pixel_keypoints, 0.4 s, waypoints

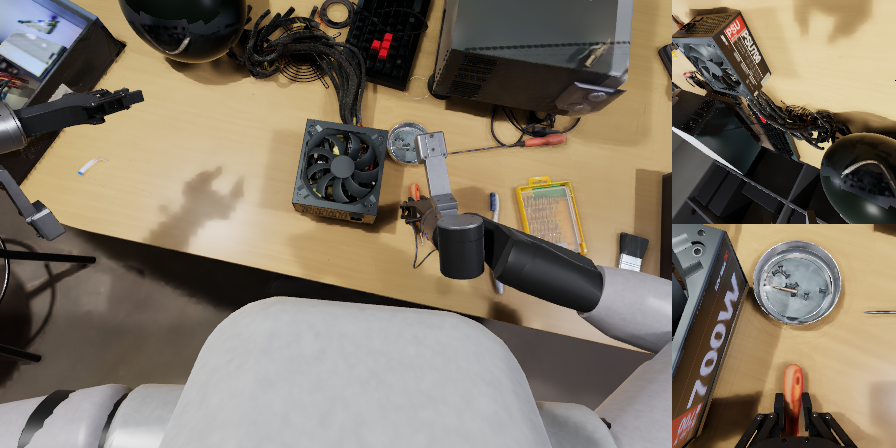R 156 -43 838, -5 -26 96, 99 -11 2, 16. L -295 -178 613, 67 -42 61, -74 -33 59, 33. Camera 834, 0 -19 -98

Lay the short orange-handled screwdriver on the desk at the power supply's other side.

R599485477578464481588462481 L199347500282307502301316498
